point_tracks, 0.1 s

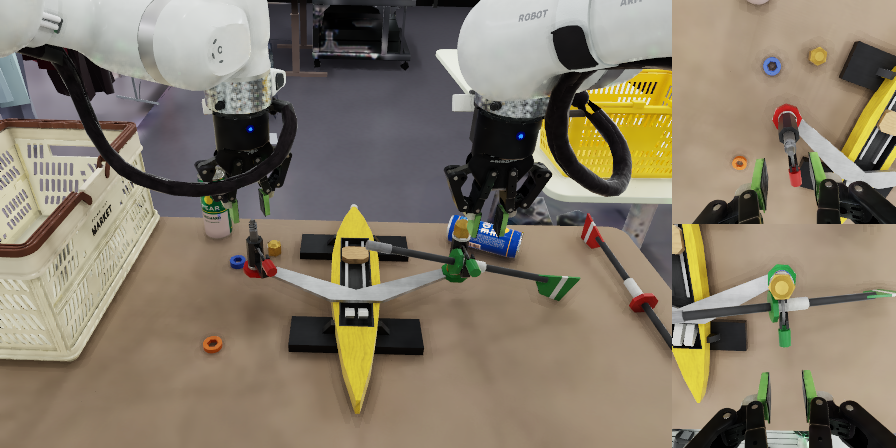R 205 2 700, -2 83 56, 100 -3 7, 33. L -133 -22 782, -2 83 56, 90 -23 37, 41. Camera 585, 2 -83 -56
0: (503.3, 145.0, 0.633)
1: (467.2, 226.0, 0.698)
2: (504.7, 224.8, 0.702)
10: (242.4, 137.4, 0.714)
11: (267.7, 205.3, 0.793)
12: (229.3, 214.1, 0.770)

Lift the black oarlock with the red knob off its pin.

0: (503.1, 145.1, 0.633)
1: (467.3, 226.0, 0.698)
2: (504.5, 224.8, 0.702)
10: (244.7, 137.0, 0.719)
11: (269.5, 204.5, 0.799)
12: (231.8, 213.3, 0.776)
